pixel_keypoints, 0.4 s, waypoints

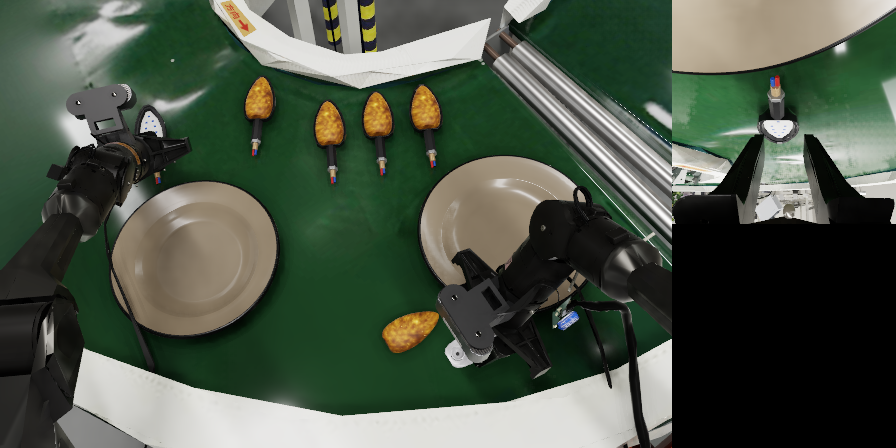R 164 145 842, -29 60 74, 45 77 -45, 45. L -281 -105 988, -9 -23 97, -97 25 -3, 31. Camera 856, -10 -46 -88

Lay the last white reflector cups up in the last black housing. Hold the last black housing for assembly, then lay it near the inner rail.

R673608518614649517644719515 L303426542305418538335406538
